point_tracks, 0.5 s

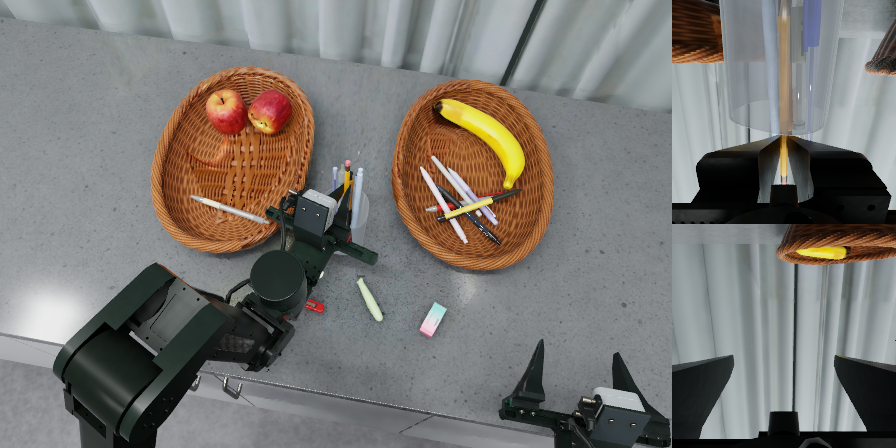R 281 154 593, 18 -86 47, -98 -16 7, 84. L 13 -46 737, 46 -82 35, -89 -39 24, 6. Camera 775, 1 -43 -90
0: (583.4, 469.9, 0.536)
1: (624.2, 365.3, 0.589)
2: (533.0, 348.8, 0.597)
10: (305.1, 262.3, 0.695)
11: (336.8, 188.7, 0.740)
12: (353.1, 195.6, 0.734)

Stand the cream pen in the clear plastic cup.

0: (583.5, 469.9, 0.536)
1: (624.3, 365.3, 0.589)
2: (533.1, 348.8, 0.597)
10: (305.0, 262.3, 0.695)
11: (329.8, 185.8, 0.743)
12: (360.2, 198.6, 0.731)
